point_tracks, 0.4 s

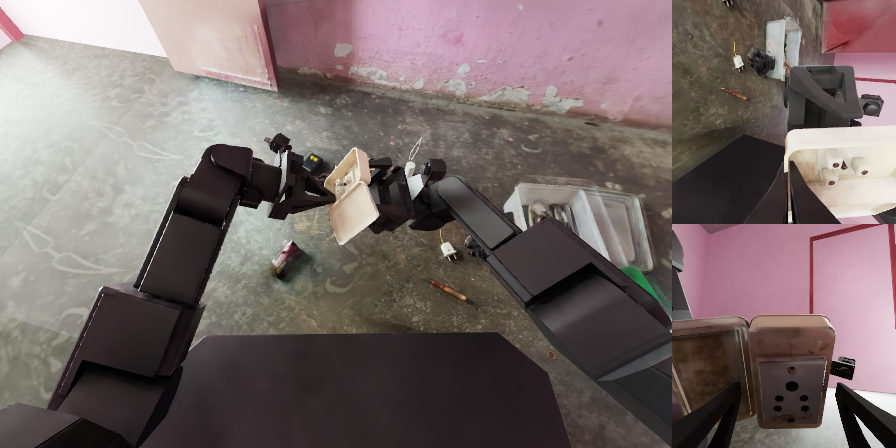R 30 -60 484, -86 -19 -48, -8 -87 48, 74. L -13 -44 504, 90 18 40, 43 -48 -76, 1. Base. Camera 762, -1 -49 -87
0: (409.4, 203.2, 0.542)
1: (358.0, 211.9, 0.462)
2: (351.7, 164.3, 0.507)
10: (257.1, 180.6, 0.457)
11: (331.1, 194.3, 0.496)
12: (325.9, 201.2, 0.512)
base: (0.000, 0.000, 0.000)

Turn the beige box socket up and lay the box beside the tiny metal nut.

0: (409.9, 202.1, 0.541)
1: (357.7, 202.7, 0.467)
2: (353.2, 169.4, 0.499)
10: (257.8, 181.2, 0.457)
11: (331.7, 194.3, 0.497)
12: (326.9, 200.9, 0.512)
